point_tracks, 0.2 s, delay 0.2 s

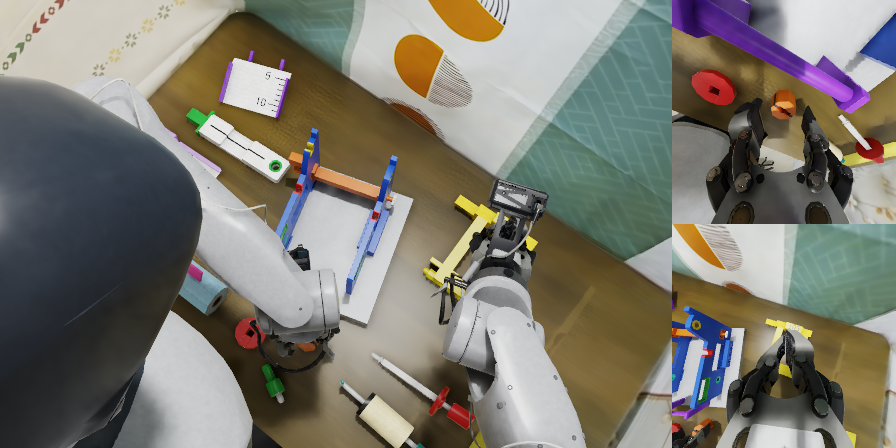R 245 4 959, 26 -54 80, 95 30 -11, 0. L -46 182 1068, 0 34 94, 99 -12 4, 50. Camera 1105, 0 -33 -94
0: (499.8, 276.8, 0.862)
1: (498.3, 224.9, 0.960)
2: (511.8, 229.1, 0.957)
10: (303.9, 322.1, 0.955)
11: (328.8, 333.9, 1.069)
12: (285.8, 339.6, 1.066)

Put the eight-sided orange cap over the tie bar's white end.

0: (499.5, 276.9, 0.863)
1: (497.9, 225.0, 0.960)
2: (511.6, 229.2, 0.958)
10: (305.1, 323.3, 0.967)
11: (329.8, 334.8, 1.082)
12: (286.7, 340.4, 1.079)
